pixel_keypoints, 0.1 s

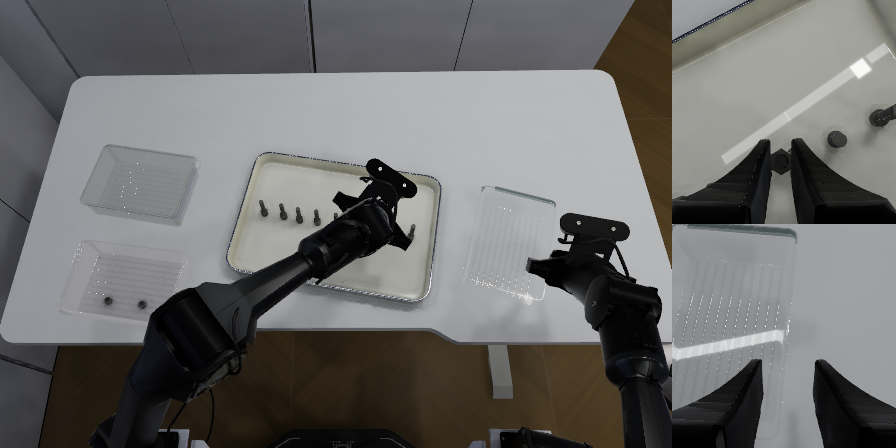R 359 61 793, 14 -14 98, 98 18 -11, 29. L 69 -11 896, 13 -7 99, 82 56 -7, 12. Camera 869, -2 -44 -90

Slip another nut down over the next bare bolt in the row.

R754587500710553500745563499 L534496501544493501532490501
